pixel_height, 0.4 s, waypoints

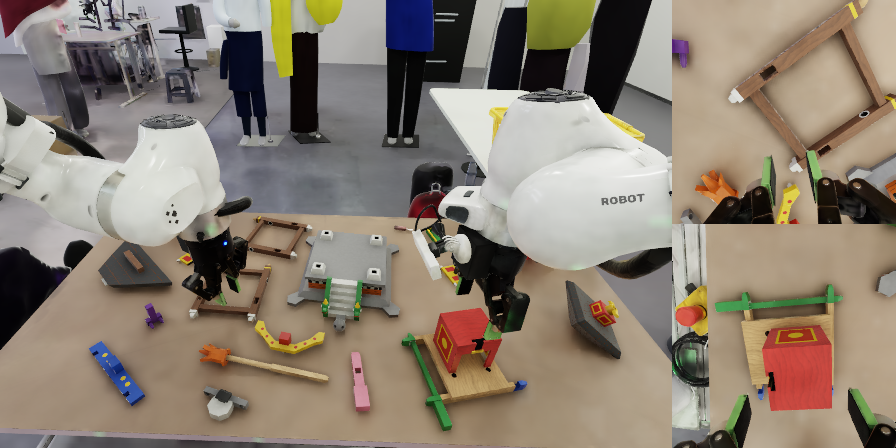R 233 451 401, 0 100 -1, -19 0 98, 88. L -195 512 499, 5 99 9, 51 -10 85, 34. Camera 577, 1 57 82, 100 -2 0

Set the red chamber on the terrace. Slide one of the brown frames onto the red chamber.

R476314126500500500500 L221294055489446504500
